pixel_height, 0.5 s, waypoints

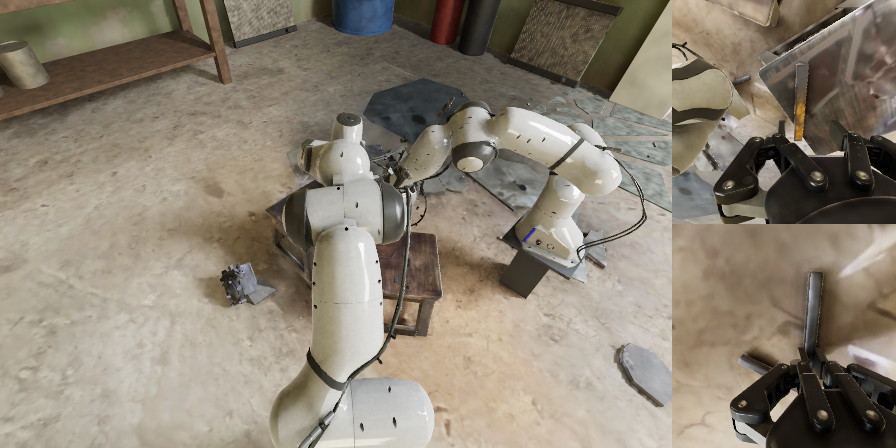R 226 1200 1075, 0 100 -1, -57 1 82, 16. L 15 855 941, -6 97 24, -97 -1 -23, 62. Camera 1214, 0 74 67, 100 0 0

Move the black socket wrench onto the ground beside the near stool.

R386225016500500500490 L339189351501498500499
